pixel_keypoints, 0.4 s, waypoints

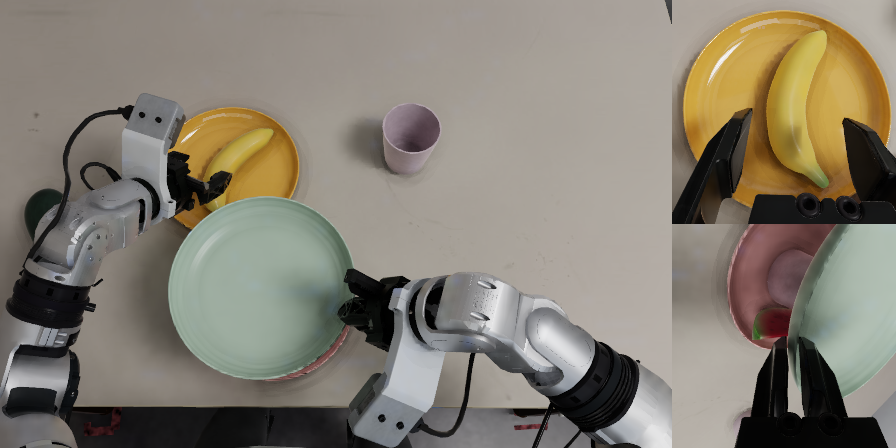R 13 93 548, -55 15 82, -78 -44 -44, 6. L -167 -72 684, 36 -37 86, 90 37 -21, 60. Camera 685, 0 -37 -93

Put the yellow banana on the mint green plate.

R592634512521641508506631513 L320454550404426542356395541
